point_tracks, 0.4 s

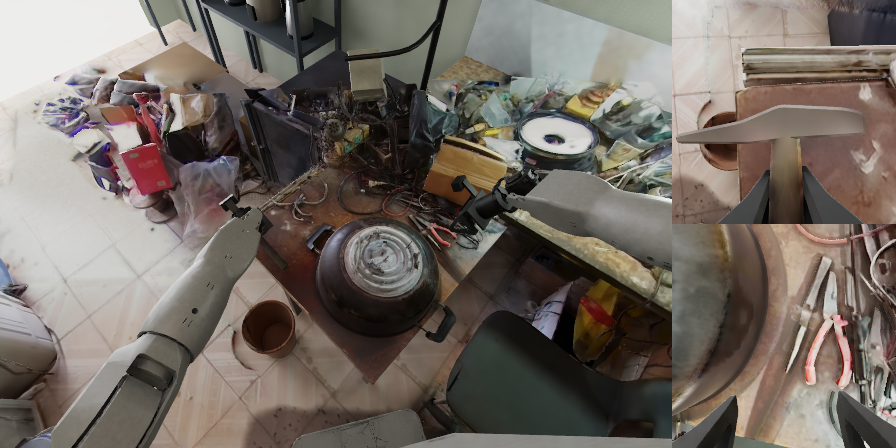R 335 -6 917, -44 36 83, 60 -57 56, 60. L -242 21 969, -18 10 98, 74 -64 20, 18. Base. Head -12 58. Camera 915, -2 -53 -85
0: (493.3, 204.2, 0.818)
1: (451.5, 230.2, 0.894)
2: (463.0, 213.8, 0.939)
10: (250.0, 227.5, 0.851)
11: (258.1, 226.9, 0.972)
12: (247.8, 235.3, 0.965)
base: (0.000, 0.000, 0.000)
head: (-0.211, 1.011)

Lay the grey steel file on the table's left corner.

0: (490.2, 208.7, 0.831)
1: (451.6, 234.4, 0.915)
2: (462.9, 216.1, 0.955)
10: (253.7, 227.8, 0.867)
11: (255.6, 230.4, 0.985)
12: (250.2, 234.6, 0.979)
base: (0.000, 0.000, 0.001)
